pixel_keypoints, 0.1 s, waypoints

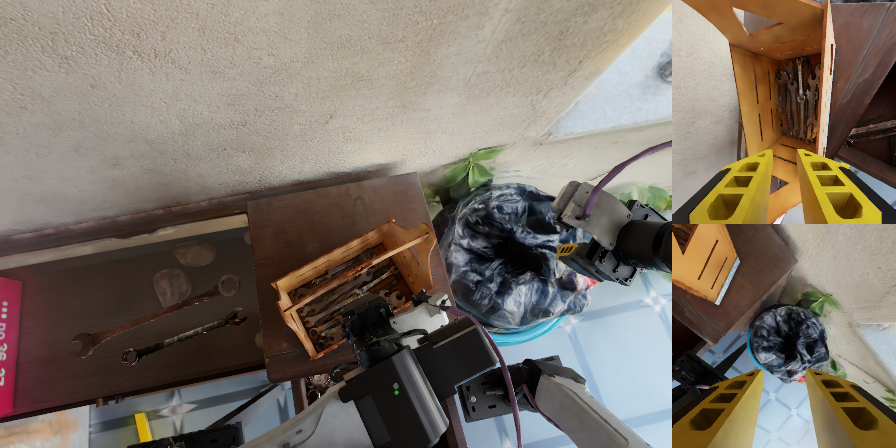R 346 19 527, -17 -5 98, 54 -84 5, 40. L 44 135 539, -10 -18 98, 40 89 21, 22. Camera 758, 0 -31 -95

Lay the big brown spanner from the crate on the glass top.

R824534500726548499747492500 L533675597519632574510603574
